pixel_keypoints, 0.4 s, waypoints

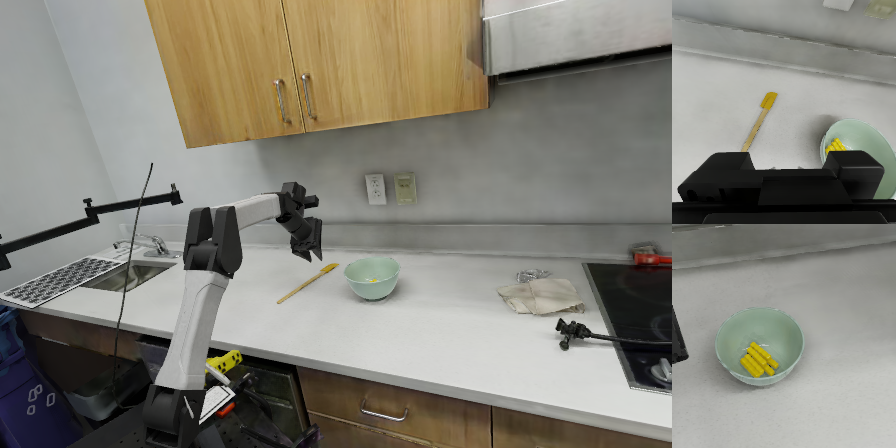R -63 103 1060, 39 48 79, 92 -14 -37, 33. Camera 558, -16 -93 -32

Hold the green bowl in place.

R501523417497560422515542450
